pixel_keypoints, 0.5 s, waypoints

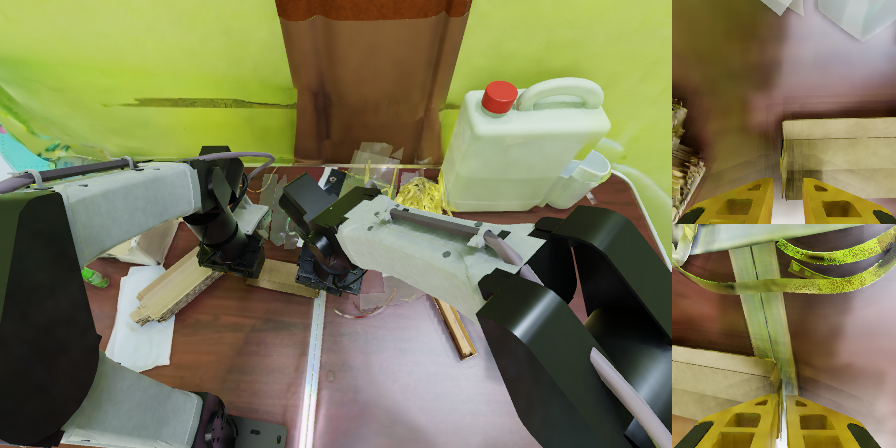R -23 102 587, -18 45 88, 96 28 5, 3. L -159 81 599, 8 54 84, 97 15 -19, 14. Camera 575, -7 -50 -87

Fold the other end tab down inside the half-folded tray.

R499551499482585499492590499 L384495472428548479398559467
